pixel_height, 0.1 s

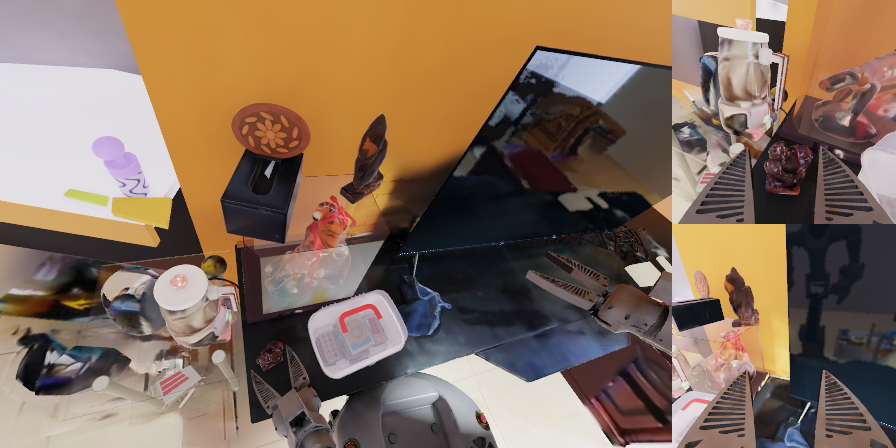R 556 445 306, -56 35 76, 81 4 58, 91. L -16 768 153, -47 47 75, 79 -15 59, 85. Camera 888, 15 77 62, 98 -19 0

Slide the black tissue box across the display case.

R527261444501491501494 L269361145505497491495
